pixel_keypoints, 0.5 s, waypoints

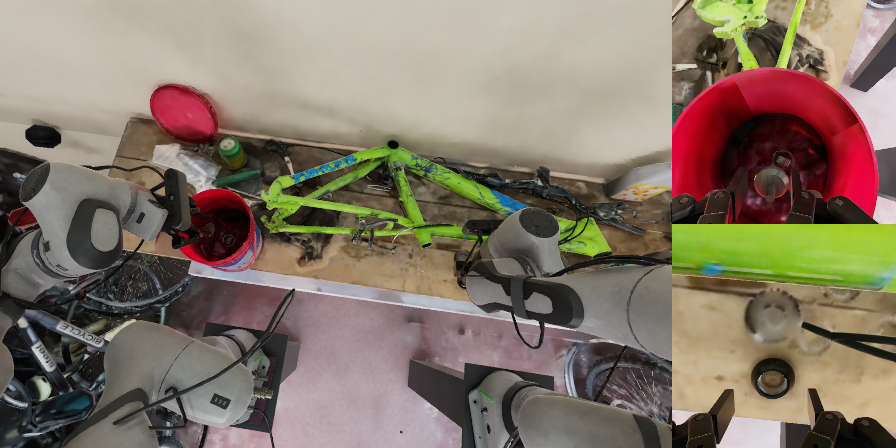R 370 143 957, 0 42 91, 100 0 -1, 64. L -315 3 842, 40 20 89, 20 93 -29, 39. Camera 1007, 0 -29 -96

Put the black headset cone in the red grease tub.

R647564535618584531644584531 L315479479360520478357475485
